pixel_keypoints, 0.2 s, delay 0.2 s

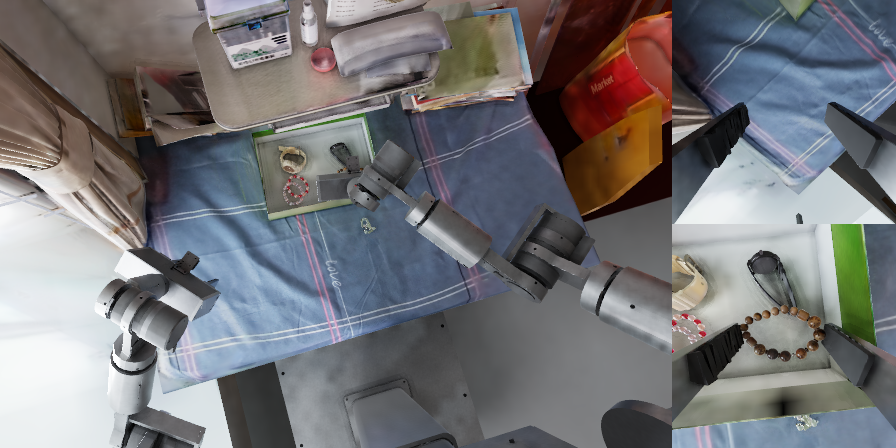R 36 -112 1181, -5 -22 97, 99 -10 3, 73. L -282 102 1025, 14 -2 99, 85 52 -11, 70. Camera 1198, 0 -20 -98

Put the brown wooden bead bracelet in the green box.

R519443504504432504526429503 L336586500380591500346558500
